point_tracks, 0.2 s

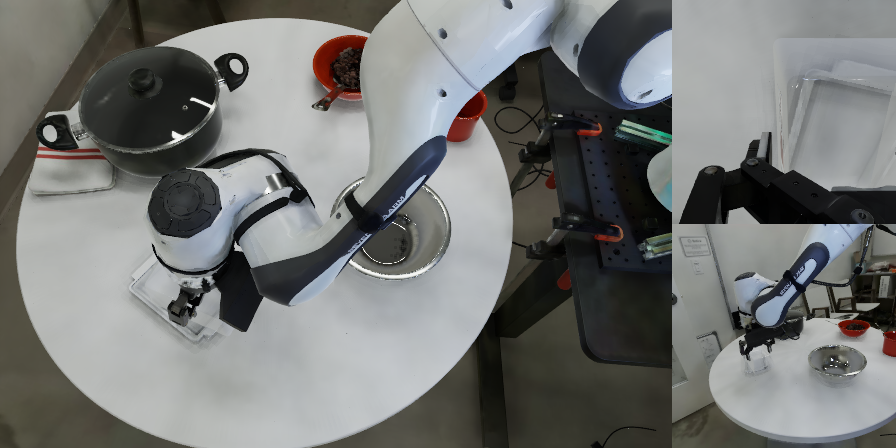R -208 101 804, -17 36 92, -42 82 -40, 89. Camera 814, 1 -46 -89
0: (199.4, 266.1, 0.694)
1: (222.8, 258.9, 0.825)
2: (187.3, 318.2, 0.782)

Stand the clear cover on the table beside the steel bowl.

0: (193.3, 267.7, 0.694)
1: (210.0, 271.4, 0.818)
2: (187.3, 308.8, 0.789)
